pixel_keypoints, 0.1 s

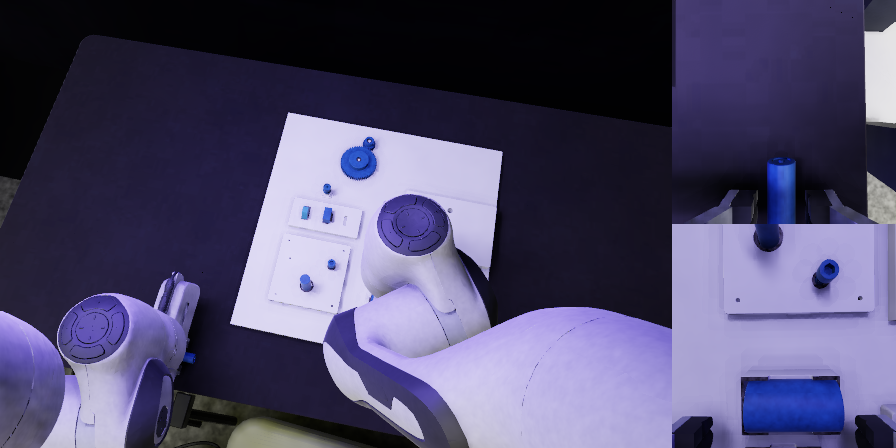R 76 97 762, 1 35 94, 21 -92 34, 78. L -238 198 772, 0 33 94, -20 92 -33, 26. Camera 807, 0 -33 -94

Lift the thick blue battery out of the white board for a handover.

R558564525544639524554551520 L313683486336721487346671489
